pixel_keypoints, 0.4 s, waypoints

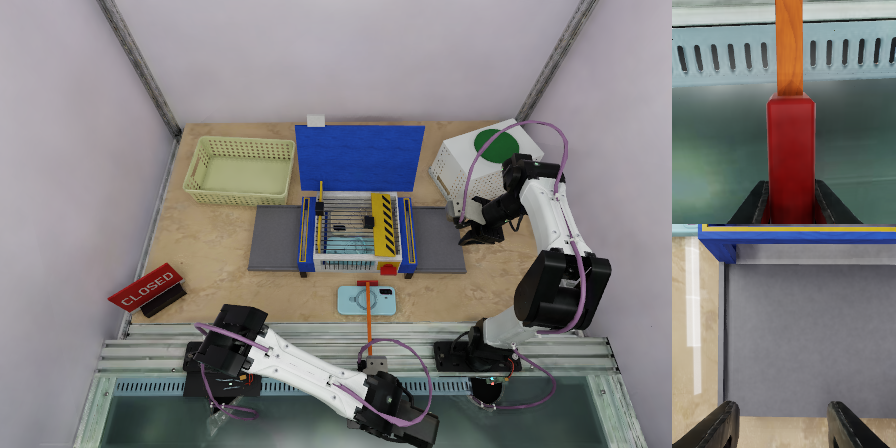R 306 24 895, -44 44 79, 1 -87 49, 39. L 76 386 773, 6 44 90, 100 -1 -6, 16. Camera 949, -1 -50 -87

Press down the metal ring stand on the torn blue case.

R664481500627533498623497502 L538787495539788495529787493
